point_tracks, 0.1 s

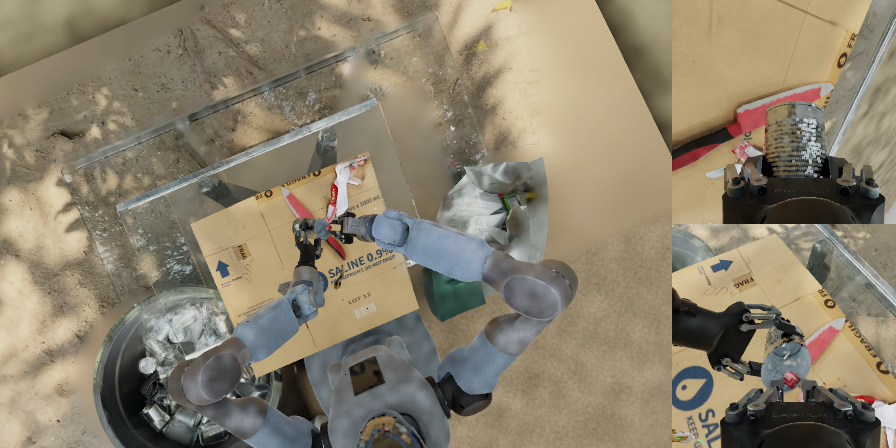R -17 11 1201, -52 -1 85, 10 -99 5, 20. L -83 10 1276, 4 -72 70, -55 -59 -58, 70. Camera 1380, 0 -5 -100
0: (351.8, 228.1, 1.099)
1: (329.7, 233.9, 1.200)
2: (331.1, 221.0, 1.202)
10: (307.9, 255.0, 1.193)
11: (302.8, 218.8, 1.250)
12: (318.9, 234.9, 1.302)

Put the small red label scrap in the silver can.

0: (350.8, 230.4, 1.097)
1: (329.1, 232.6, 1.199)
2: (329.7, 226.2, 1.199)
10: (307.8, 255.0, 1.193)
11: (304.6, 220.7, 1.256)
12: (317.1, 233.1, 1.296)
